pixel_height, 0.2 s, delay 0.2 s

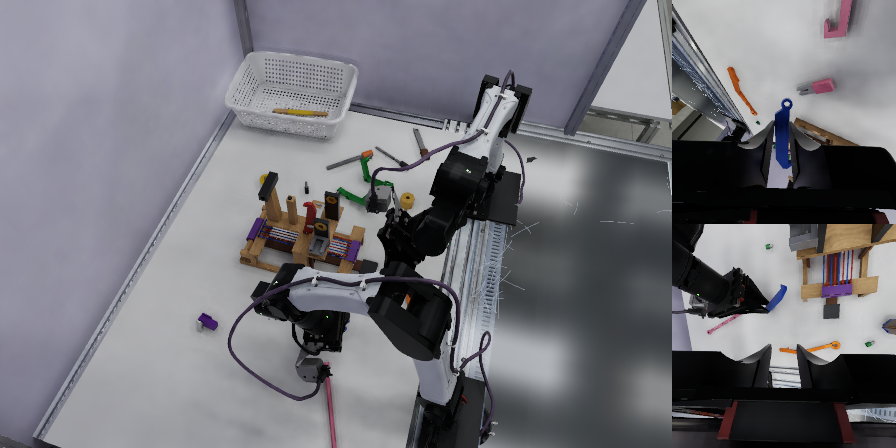R 103 877 514, -67 74 4, 33 25 91, 35. L 5 1002 452, 40 91 10, -91 38 17, 20. Camera 1074, -1 82 57, 100 1 0

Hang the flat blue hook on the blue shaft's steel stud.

R386259205501504506499 L371301104528483479480
